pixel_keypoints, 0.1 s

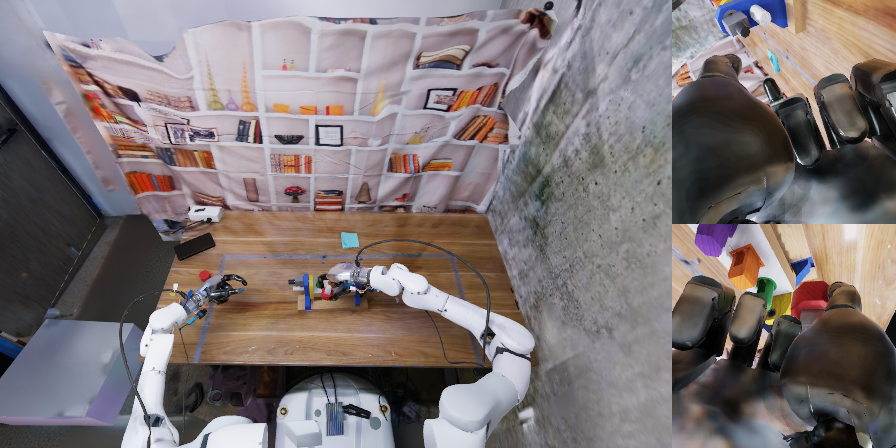R -28 247 1208, -52 74 42, 56 67 -49, 40, tips 41 -142 240, 42 -194 239, 36 -146 143, 59 -145 137, 72 -151 119. L -333 228 1219, 97 14 18, -13 -30 95, 29, tips -44 154 224, -43 194 222, -21 159 126, 2 160 127, 18 171 111. Camera 1289, 2 -62 -78

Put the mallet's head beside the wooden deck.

R510580500492612491495619507t500500500i500500500m500500500 L374589500409588504408600496t500500500i500500500
